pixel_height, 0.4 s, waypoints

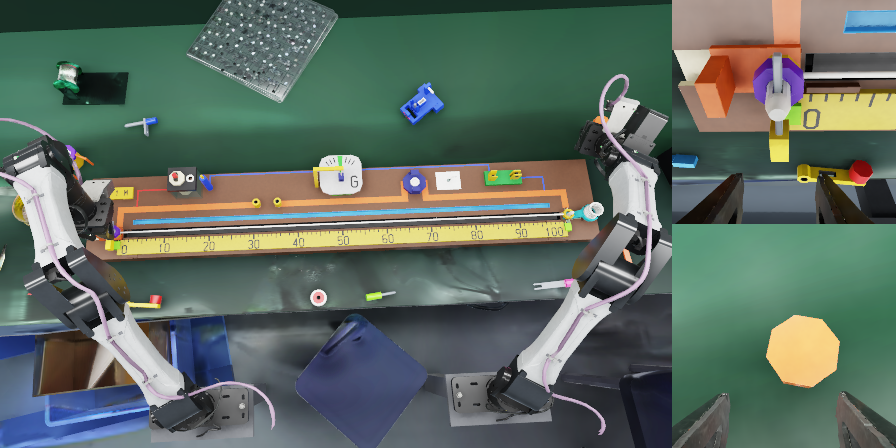R 597 1018 502, 16 74 65, 96 2 -26, 52. L -496 982 252, 2 96 -28, 100 -1 3, 33. Camera 1084, 0 96 27, 100 0 0

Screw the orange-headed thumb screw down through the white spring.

R602128086504523496501 L101235102500500500499
